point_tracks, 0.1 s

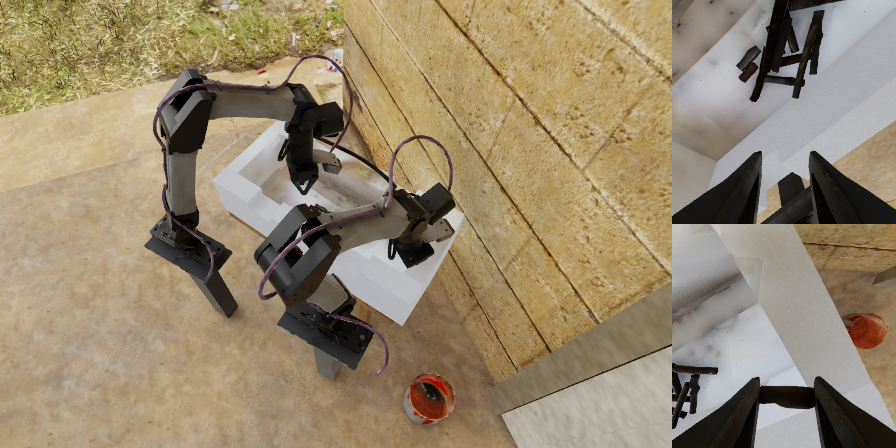R 177 66 959, 21 36 91, 44 79 -41, 39. L -87 -99 1051, -3 69 72, 24 71 -66, 34. Camera 1401, 0 -52 -85
0: (408.6, 234.9, 0.849)
1: (404.5, 241.7, 0.971)
2: (417.6, 262.4, 0.946)
10: (301.1, 147.4, 0.964)
11: (304.4, 192.6, 1.033)
12: (300.6, 179.1, 1.069)

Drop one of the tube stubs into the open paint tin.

0: (425.8, 242.3, 0.824)
1: (422.0, 249.0, 0.944)
2: (435.5, 269.6, 0.919)
10: (308.6, 154.2, 0.974)
11: (307.6, 199.4, 1.037)
12: (305.3, 187.7, 1.072)
